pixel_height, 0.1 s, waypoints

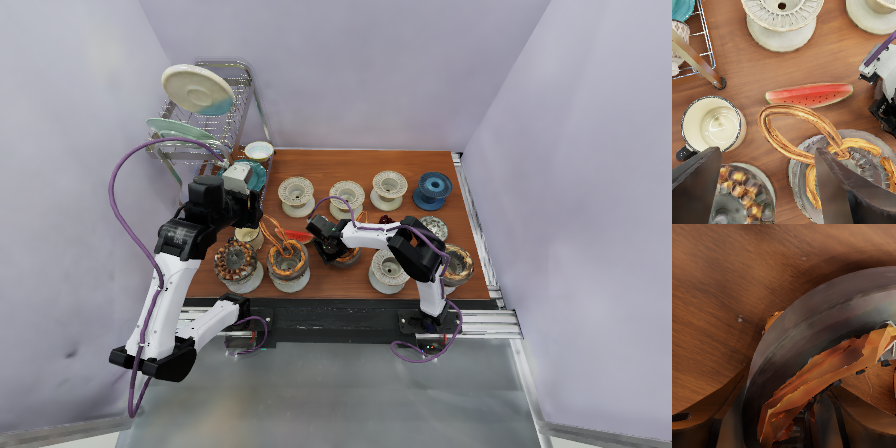R -9 944 407, -17 95 27, 83 0 55, 35. L -232 640 416, 22 58 78, 96 0 -27, 57. Camera 961, 1 86 50, 100 -1 0

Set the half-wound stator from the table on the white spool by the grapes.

R331257022499500500465 L250210321500500501501
